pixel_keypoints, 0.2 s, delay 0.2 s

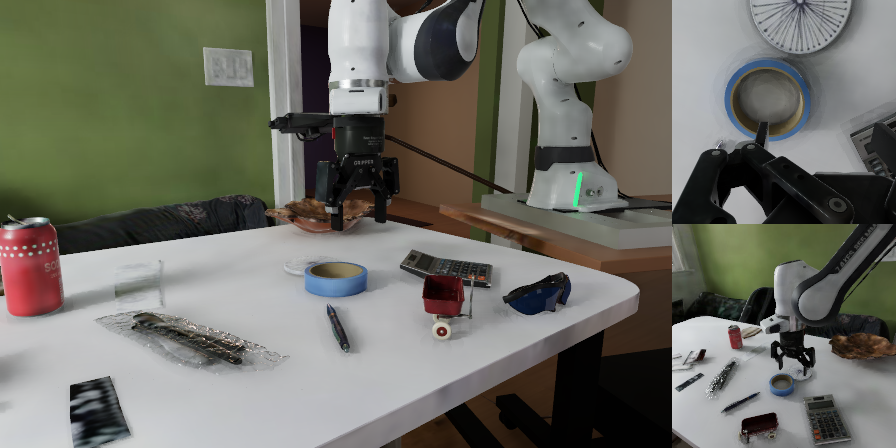R 37 4 731, 1 98 20, 78 -13 61, 87. Camera 239, 0 -98 -20

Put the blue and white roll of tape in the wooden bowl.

R521429511505547529536538494
